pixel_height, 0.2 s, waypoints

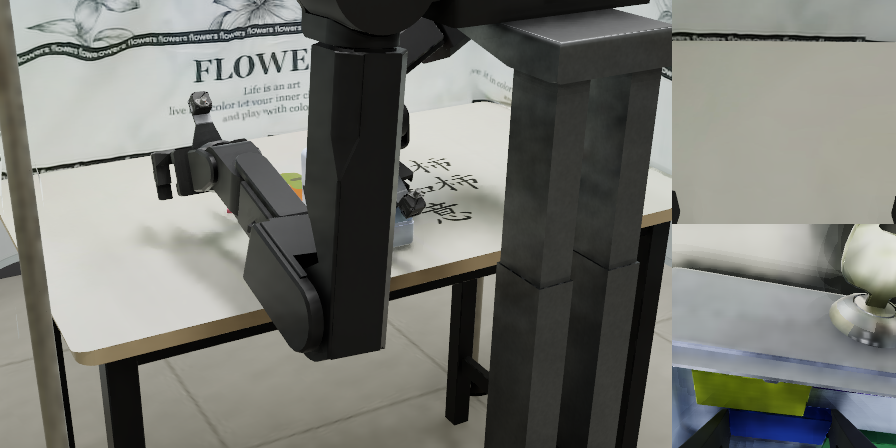R 43 581 1304, -9 97 21, -82 5 -57, 45. L -215 524 1368, -46 35 81, 87 2 49, 99. Camera 601, 0 41 91, 100 0 0

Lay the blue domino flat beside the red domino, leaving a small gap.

R365216032500500500496
